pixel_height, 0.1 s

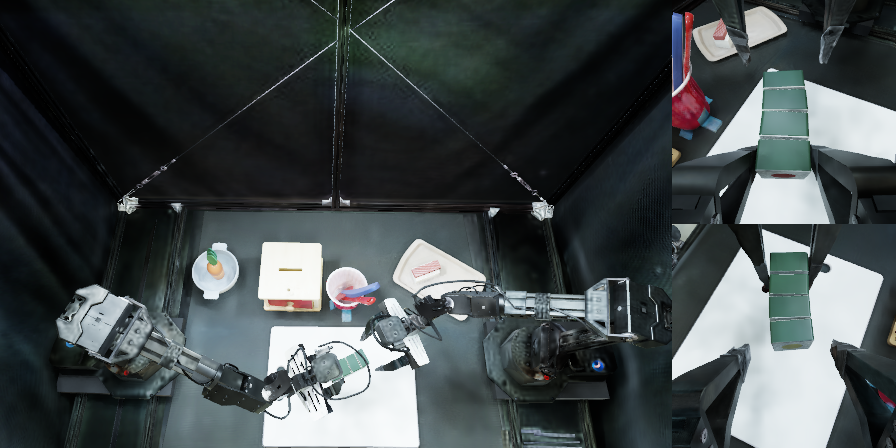R 102 1064 200, -68 65 -33, -43 1 90, 63. L 25 1095 165, 66 67 32, 43 1 -90, 36. Camera 1235, 2 90 43, 100 -2 0

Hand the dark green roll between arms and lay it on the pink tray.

R360359154500500501501 L336372140500500500486
